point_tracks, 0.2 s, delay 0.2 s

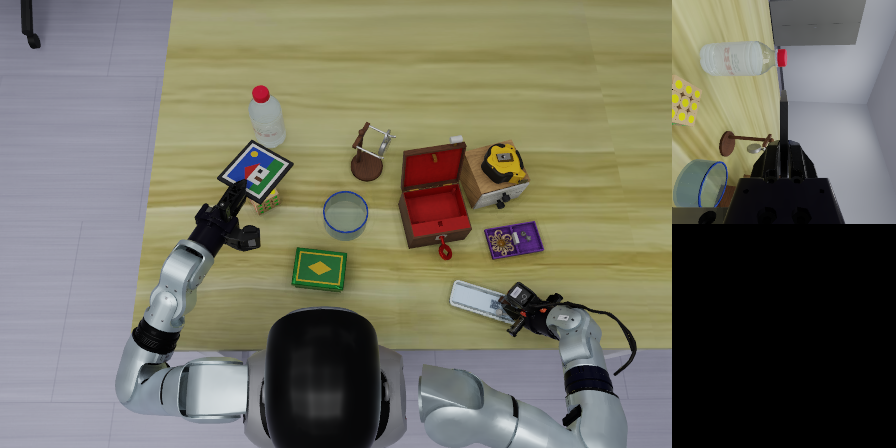R 316 145 966, -32 -12 94, -66 74 -13, 13. L -152 -61 856, 41 -77 48, 9 -49 -87, 6. Camera 975, 2 -35 -94
0: (555.4, 323.2, 0.853)
1: (514.6, 296.6, 0.968)
2: (503.3, 310.3, 0.963)
10: (203.1, 245.4, 0.798)
11: (242.0, 182.1, 0.845)
12: (242.9, 191.0, 0.867)

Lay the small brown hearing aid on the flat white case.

0: (556.8, 322.6, 0.848)
1: (517.8, 293.2, 0.963)
2: (501.9, 312.5, 0.958)
10: (203.2, 245.4, 0.798)
11: (242.2, 183.1, 0.847)
12: (243.0, 189.9, 0.865)
